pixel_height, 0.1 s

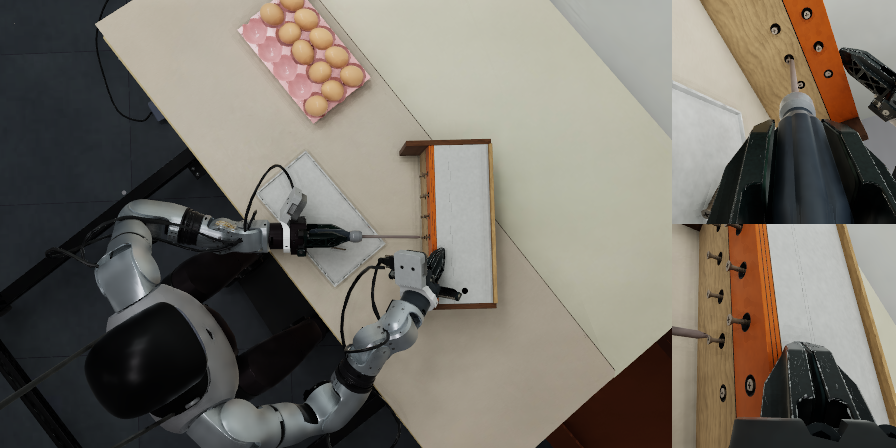R 183 1091 -10, 47 49 73, 81 -57 -13, 0. L 8 1146 22, 100 6 1, 6 -91 -42, 26. Camera 1221, 0 100 4, 100 0 0

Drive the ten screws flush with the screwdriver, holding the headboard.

R436256114496500506500 L340236075500500500474
